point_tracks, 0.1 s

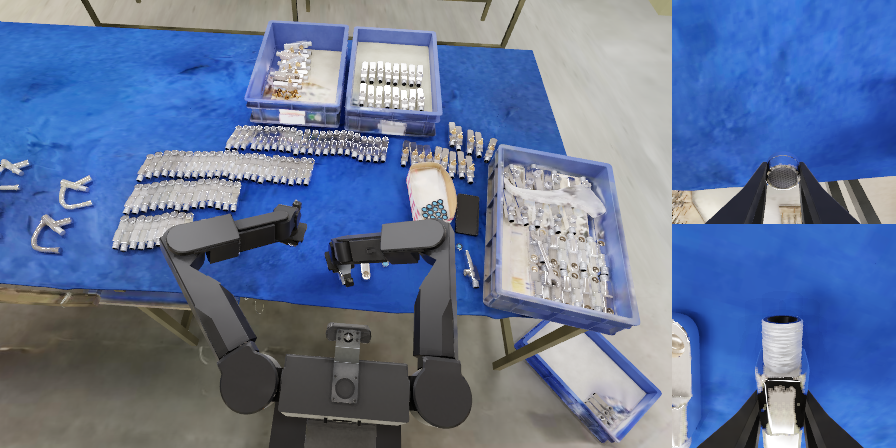R 17 155 1282, -1 51 86, -97 22 -14, 28. L -148 63 1237, -1 52 85, 98 19 -10, 23. Camera 1220, 1 -52 -86
0: (341.7, 253.1, 1.179)
1: (347.7, 266.8, 1.285)
2: (334.3, 270.1, 1.279)
10: (288.3, 224.1, 1.134)
11: (297.9, 244.0, 1.234)
12: (285.6, 241.5, 1.239)

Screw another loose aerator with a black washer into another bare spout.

0: (341.9, 253.3, 1.180)
1: (346.3, 267.8, 1.285)
2: (336.0, 270.2, 1.280)
10: (288.3, 224.1, 1.134)
11: (296.8, 243.8, 1.235)
12: (286.8, 241.7, 1.238)
